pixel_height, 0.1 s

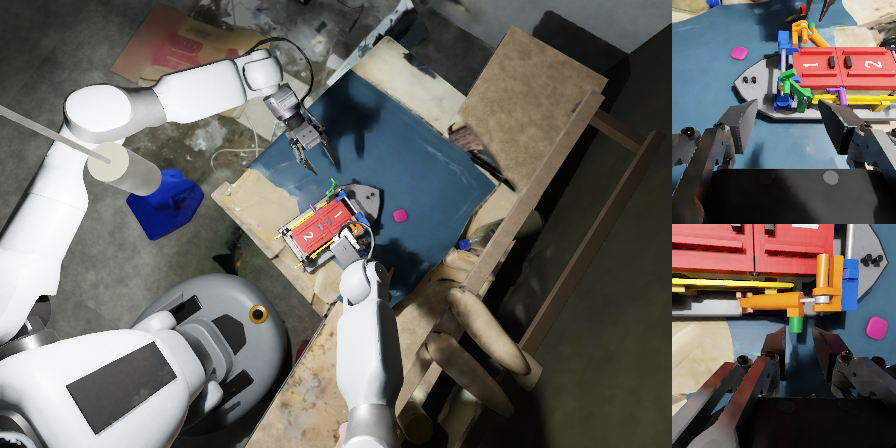R 61 994 74, 1 94 34, 79 -22 57, 27. L -30 939 287, 48 64 -60, -80 4 -59, 59. Camera 1087, 0 99 13, 100 0 0

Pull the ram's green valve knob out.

R356244086500500500499 L324167148500500500501
